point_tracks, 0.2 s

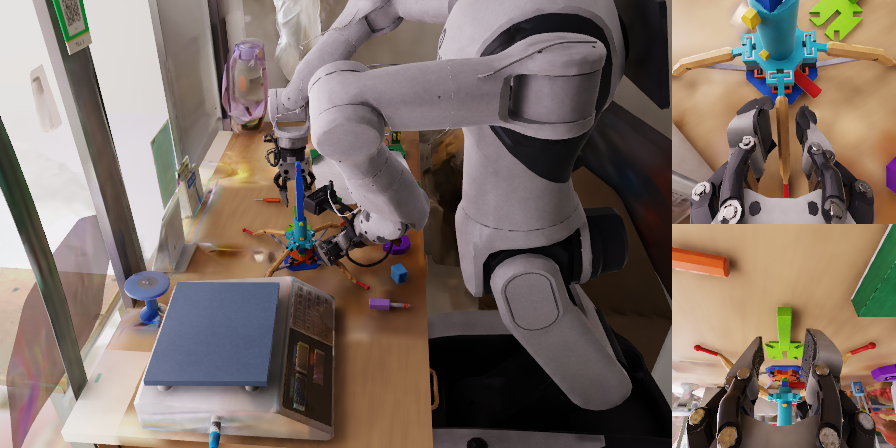R -100 -52 1438, 2 92 38, 99 -7 11, 39. L -21 58 1251, -57 32 75, 61 -45 65, 21. Camera 825, 0 -82 -58
0: (293.5, 156.6, 1.392)
1: (284.1, 203.8, 1.435)
2: (307.8, 202.3, 1.441)
10: (359.7, 233.7, 1.161)
11: (332.2, 246.3, 1.265)
12: (320.5, 255.4, 1.238)

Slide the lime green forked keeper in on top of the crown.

0: (293.5, 156.5, 1.392)
1: (283.9, 203.8, 1.435)
2: (308.0, 202.3, 1.441)
10: (367.0, 230.0, 1.141)
11: (338.7, 243.0, 1.246)
12: (326.2, 252.8, 1.217)
